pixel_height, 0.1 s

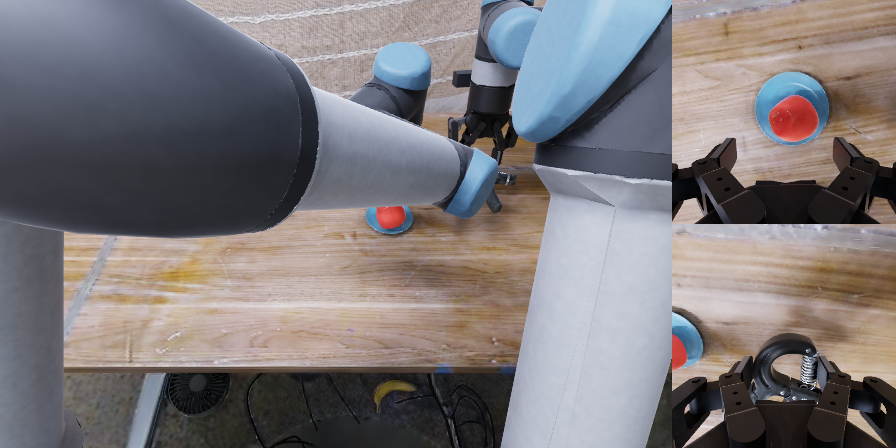R 272 513 647, 2 98 -21, 100 0 9, 56. L 89 537 574, 2 98 18, 99 1 -12, 85. Camera 632, -1 73 69, 100 1 0

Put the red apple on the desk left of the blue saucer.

R478162120500500500460 L393198087500500500501
